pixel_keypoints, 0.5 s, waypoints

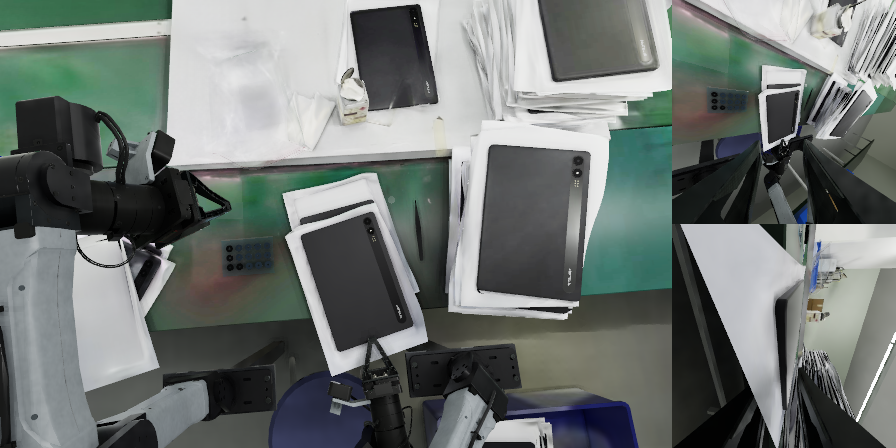R 71 235 742, -18 -92 35, -5 -35 -94, 31. L -173 -15 527, 53 1 85, 78 -40 -48, 45. Camera 766, 0 -20 -98

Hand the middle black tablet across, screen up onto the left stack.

R546767504530669500531666508 L288478500389469502362497498
